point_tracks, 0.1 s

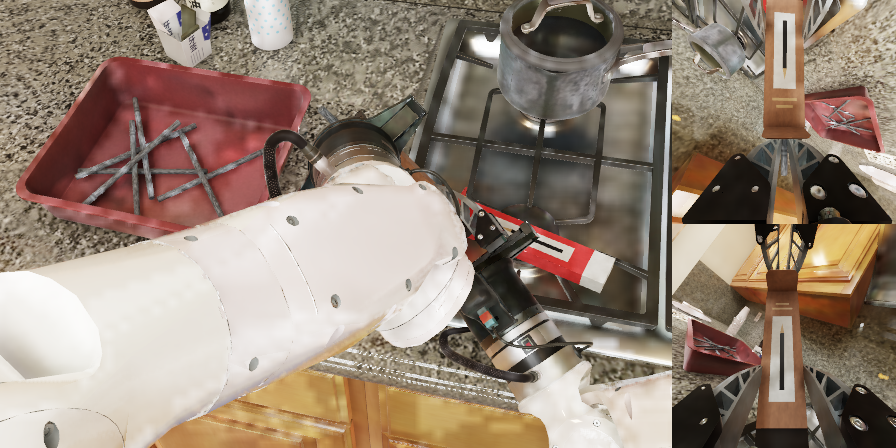R 94 -17 878, -53 -79 31, 75 -61 -27, 46. L 7 -87 796, -8 -35 93, -72 66 19, 6. Camera 839, -7 -60 -79
0: (493.7, 301.7, 0.841)
1: (401.7, 227.0, 0.887)
2: (450.4, 188.3, 0.870)
10: (357.0, 168.9, 0.684)
11: (333.4, 141.4, 0.798)
12: (353.7, 122.3, 0.793)

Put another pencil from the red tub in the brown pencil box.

0: (493.6, 301.6, 0.840)
1: (407.0, 222.7, 0.885)
2: (444.9, 192.6, 0.871)
10: (356.8, 168.8, 0.684)
11: (335.9, 138.9, 0.798)
12: (351.2, 124.5, 0.794)
